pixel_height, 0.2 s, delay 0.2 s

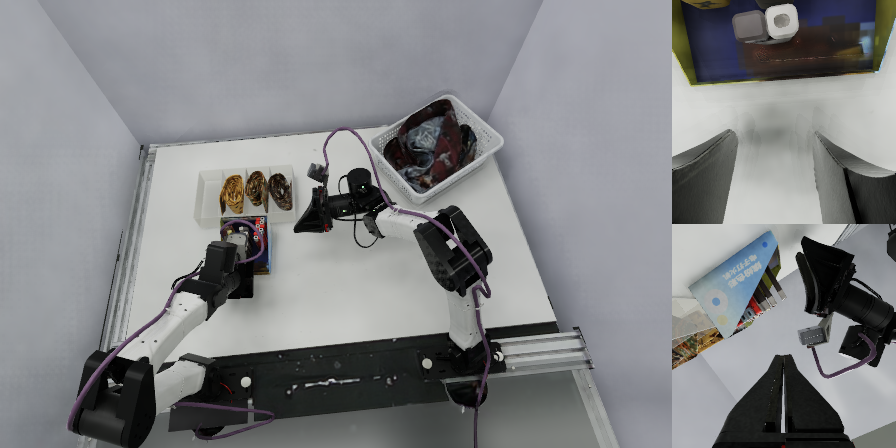R -110 840 460, -99 13 -11, 3 -53 -85, 0. L -271 954 345, 3 83 55, 100 -1 -3, 56. Camera 987, -1 87 48, 100 2 0

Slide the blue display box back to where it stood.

R298226147500500500500 L239290029497504502501
